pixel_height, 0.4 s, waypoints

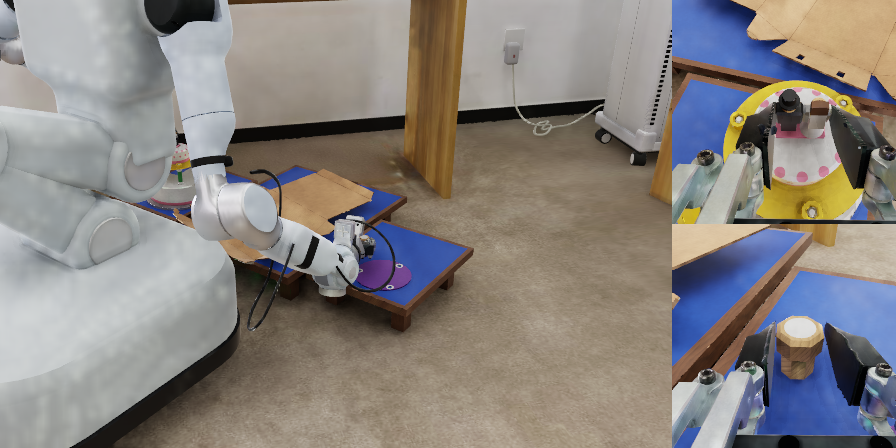R 74 828 1517, 28 27 92, 96 0 -29, 33. L -458 676 1837, 72 64 -27, -36 0 -93, 36. Camera 959, 0 46 89, 100 0 0

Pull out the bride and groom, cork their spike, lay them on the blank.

R364233148500500500483 L173134293500500500482
